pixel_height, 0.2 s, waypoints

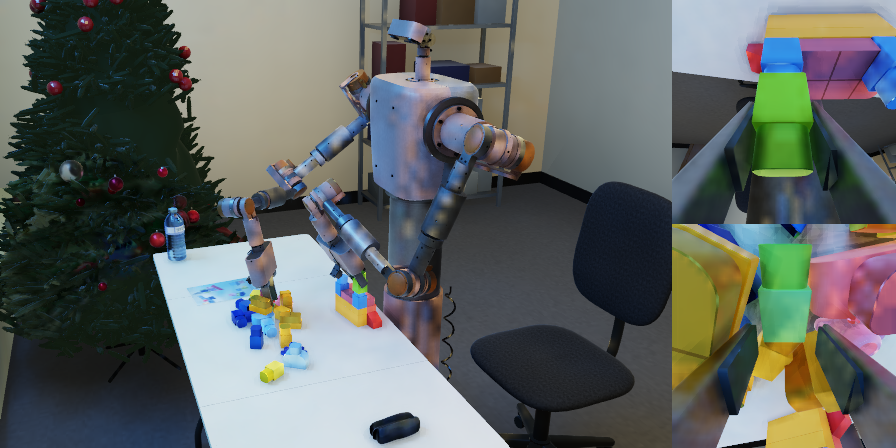R -190 896 1809, 20 98 -4, 17 0 99, 39. L 65 807 1750, 45 85 27, -51 0 86, 30. Camera 945, 0 34 94, 100 0 0

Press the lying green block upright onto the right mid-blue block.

R271300049500500500501 L359283130499499499486
